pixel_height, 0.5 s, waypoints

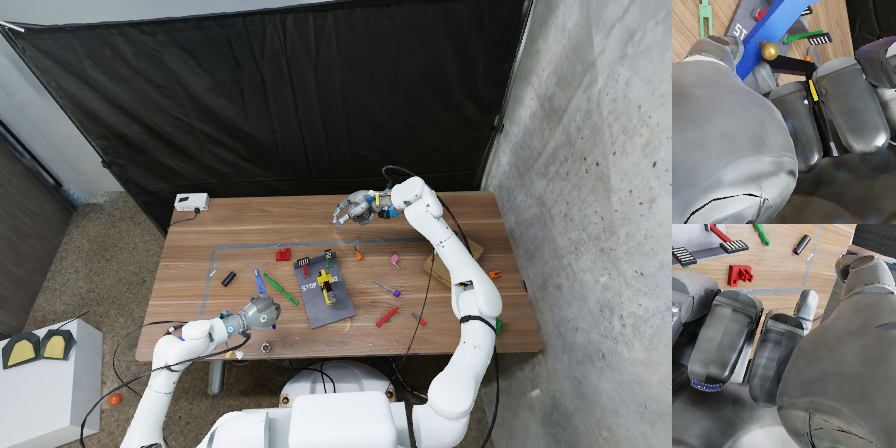R -13 982 670, -67 51 -54, 14 -62 -77, 25, tips -40 -147 231, -39 -181 233, -13 -144 130, 6 -146 130, 25 -150 123. L -241 1177 476, -12 70 70, 94 -15 30, 13, tips -33 151 233, -34 172 232, -12 143 138, 9 144 134, 28 149 125. Camera 1391, -1 83 56, 100 2 0

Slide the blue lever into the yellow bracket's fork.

R337223409500500500501 L308262332530534538487i500500500
